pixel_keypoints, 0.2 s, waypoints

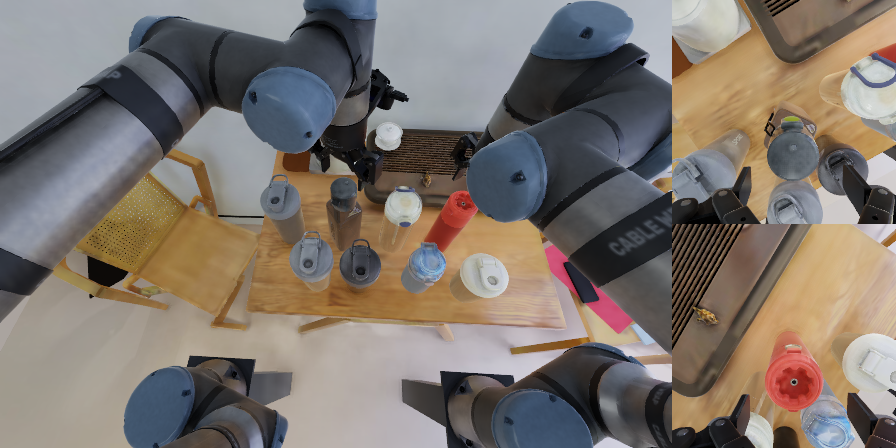R 271 -61 572, 3 46 89, 47 78 -42, 85. L 15 -91 560, 3 46 89, 82 49 -28, 81. Camera 752, -3 -45 -89

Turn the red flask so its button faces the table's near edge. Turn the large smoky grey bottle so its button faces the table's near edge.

R661392502615424504652483500 L506360505529447503485411506
